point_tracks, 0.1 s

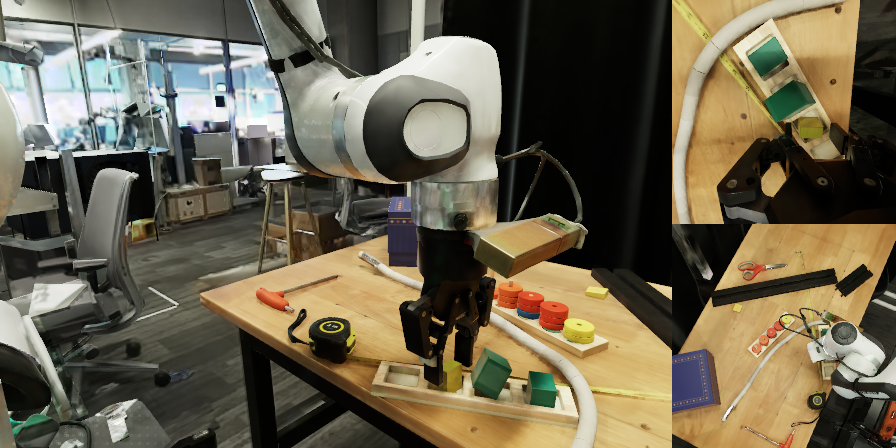R 129 162 500, 4 97 22, -77 17 -61, 48. Camera 316, -4 -97 -24
0: (451.0, 265.7, 0.473)
1: (466.4, 355.4, 0.521)
2: (429.8, 377.5, 0.479)

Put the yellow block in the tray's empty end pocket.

0: (450.1, 266.1, 0.474)
1: (463.5, 355.5, 0.522)
2: (428.4, 376.0, 0.483)
